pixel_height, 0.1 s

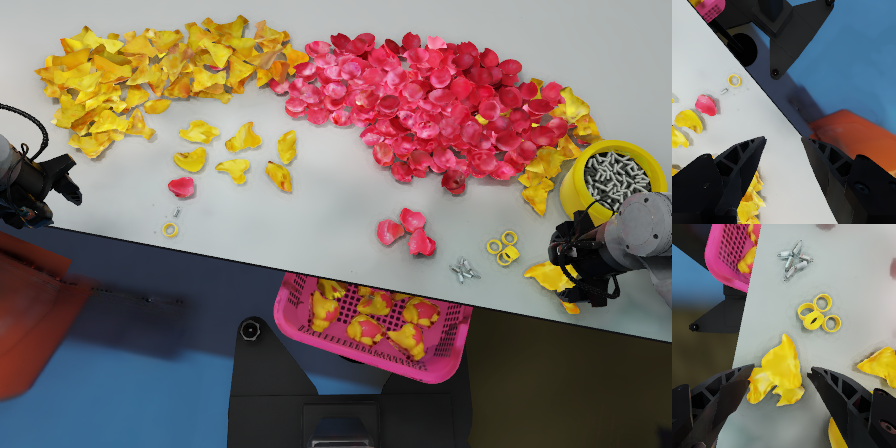R 374 802 182, -13 99 0, -2 0 100, 70. L -452 721 266, 0 100 0, -77 0 -63, 43. Camera 853, -1 95 32, 100 1 0

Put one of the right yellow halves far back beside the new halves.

R551274033500491485499 L061210132500500500500
